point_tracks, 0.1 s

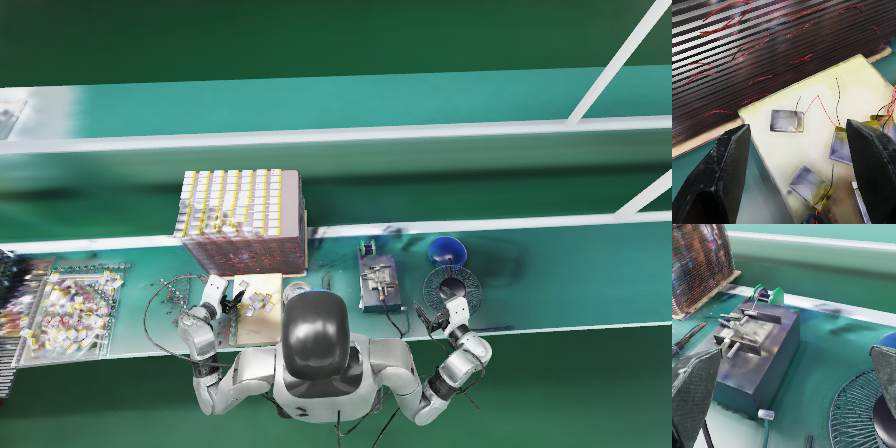R 244 189 922, -43 -61 66, 90 -35 27, 82. L -289 183 1015, 38 -37 85, 89 39 -23, 50. Camera 1073, 0 -50 -86
0: (461.1, 334.9, 0.843)
1: (413.7, 305.1, 0.909)
2: (446.3, 289.2, 0.936)
10: (205.9, 312.6, 0.913)
11: (245.1, 293.6, 1.007)
12: (224.7, 283.0, 1.023)

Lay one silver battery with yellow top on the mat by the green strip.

10: (212.3, 303.0, 0.941)
11: (248.6, 289.4, 1.041)
12: (231.5, 280.1, 1.057)
